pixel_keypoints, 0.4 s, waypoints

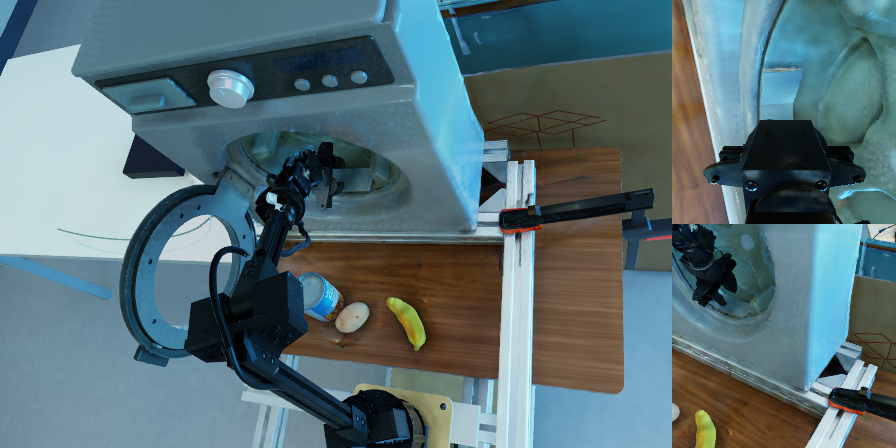R -1 -75 842, 31 -12 94, 2 -99 -14, 23. Camera 812, -41 -38 -83

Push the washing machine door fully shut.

R394523361445558368448507379
